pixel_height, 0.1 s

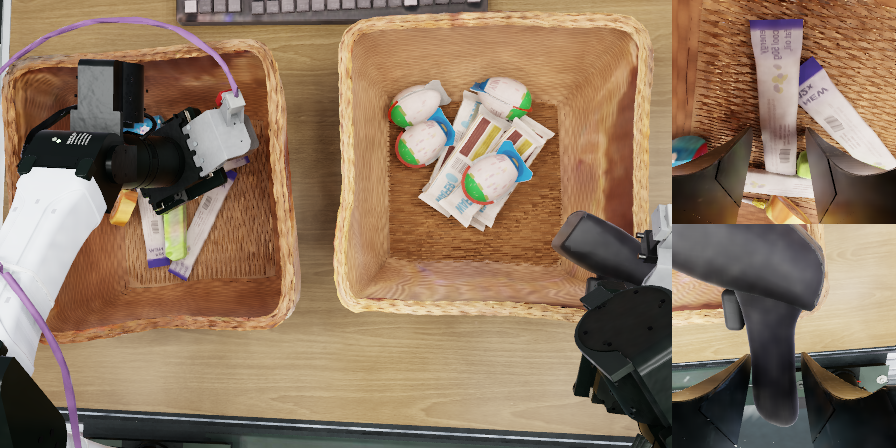R 179 619 -84, 3 92 40, 100 0 -10, 40. L -280 834 93, 30 95 11, 38 -1 -92, 43. Camera 855, -11 99 3, 99 11 0

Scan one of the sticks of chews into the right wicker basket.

R616342236500500500460 L190173015498500500495
